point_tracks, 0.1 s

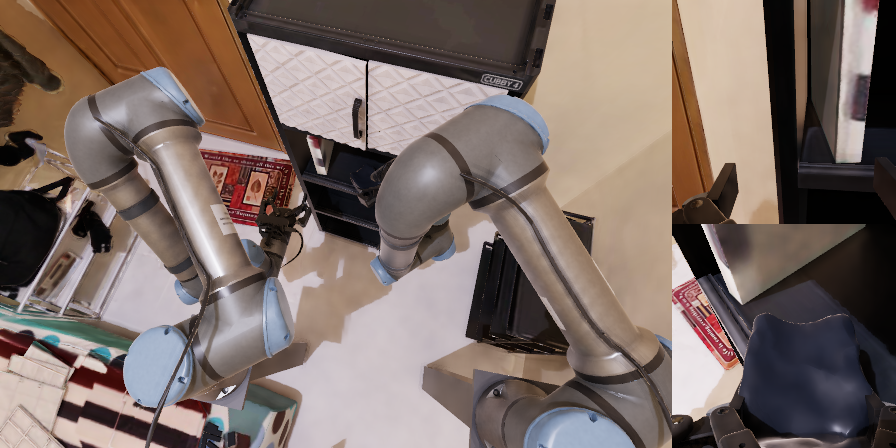R 101 -122 1058, -42 -29 86, 79 -58 19, 67. L -135 -98 1059, 22 -88 43, 98 17 -14, 88. Camera 1618, -8 -33 -94
0: (391.2, 191.9, 0.955)
1: (357.9, 191.8, 1.050)
2: (380.2, 175.7, 1.067)
10: (280.1, 226.6, 1.007)
11: (308.5, 194.7, 1.051)
12: (274.6, 189.1, 1.066)

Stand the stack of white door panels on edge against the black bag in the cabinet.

0: (379.1, 182.6, 0.987)
1: (352.4, 177.7, 1.083)
2: (364.3, 168.7, 1.091)
10: (280.2, 226.7, 1.007)
11: (308.5, 194.8, 1.051)
12: (274.6, 189.2, 1.066)
